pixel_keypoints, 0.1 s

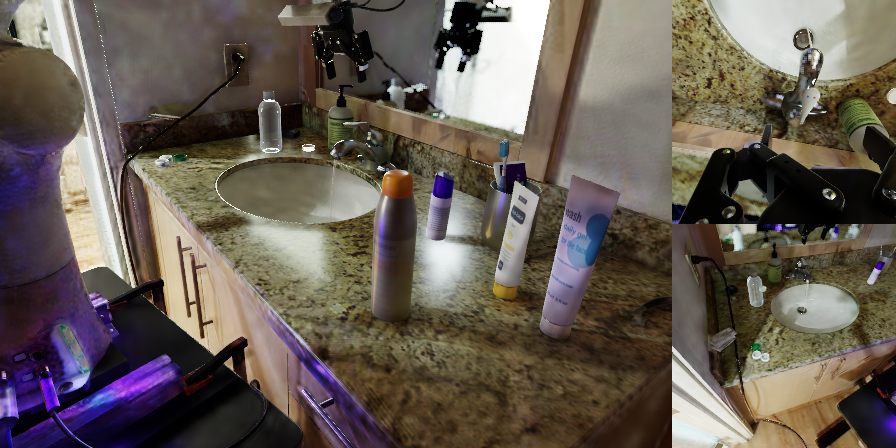R 25 -318 1009, 20 80 57, -71 -28 64, 89. Camera 377, 1 -90 -44

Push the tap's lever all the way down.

R501198494529286495495281492
